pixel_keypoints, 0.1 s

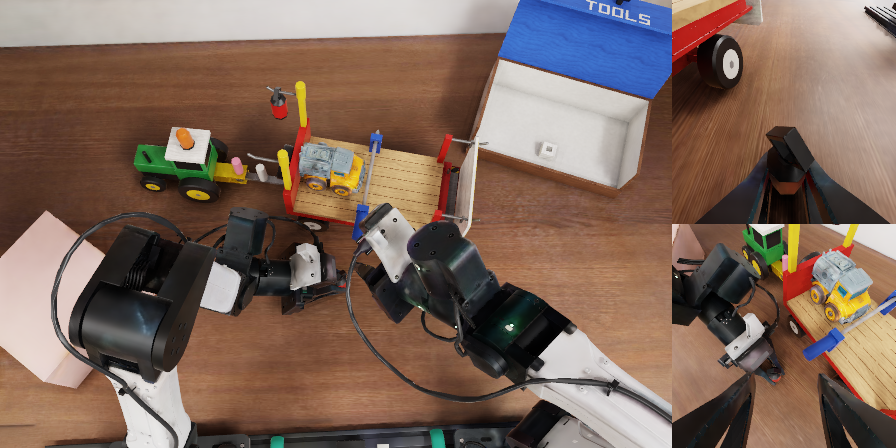R 46 43 744, -56 -26 79, 69 -67 27, 47. L 5 96 907, 91 11 41, 7 92 -38, 22. Camera 898, 0 -36 -93

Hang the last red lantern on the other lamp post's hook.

R615571498535545501574496500 L430572470503594474501561472
